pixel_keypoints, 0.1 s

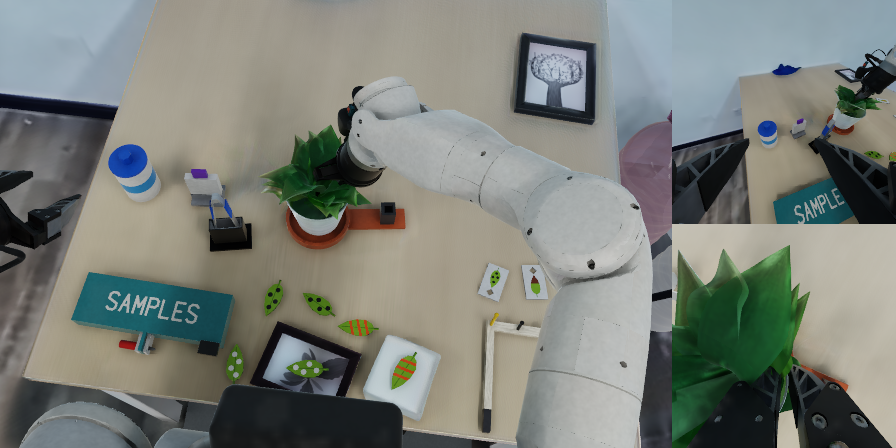R 15 -68 1018, -25 25 93, 91 -27 32, 3. L -393 -45 802, 39 -40 83, 89 41 -21, 80. Camera 988, 0 -43 -90

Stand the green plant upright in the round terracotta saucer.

R529409508504447508514443506
